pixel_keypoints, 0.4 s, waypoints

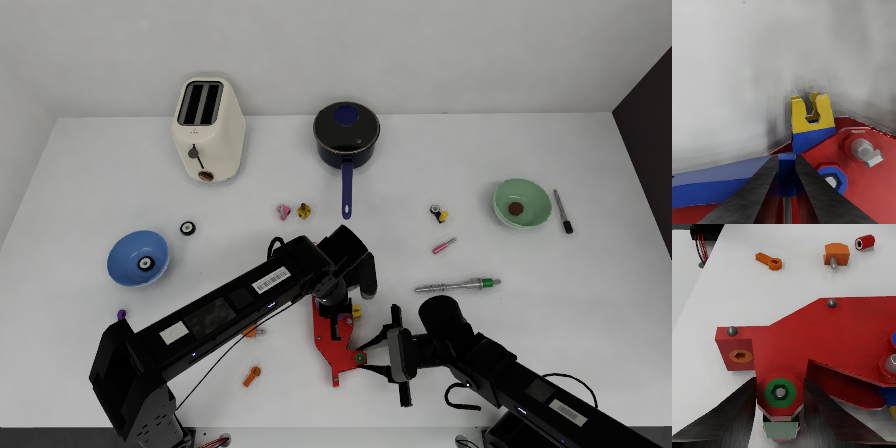R 50 251 711, -86 25 43, -4 -89 45, 27. L 12 153 749, 26 42 87, 6 89 -44, 8. Camera 805, -1 -44 -90

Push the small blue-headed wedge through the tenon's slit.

R588689500528707511527690494 L493589501511623502510608497
